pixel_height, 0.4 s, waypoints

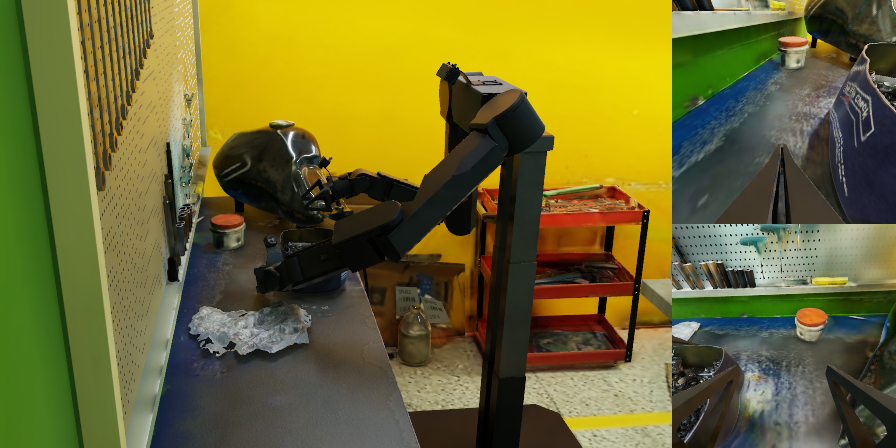R -85 664 2007, -93 35 -12, -12 3 99, 99. L -188 779 1736, -45 36 82, 88 1 47, 2. Camera 824, 0 34 94, 100 0 0

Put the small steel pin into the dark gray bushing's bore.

R307202160 L265282032499500499498
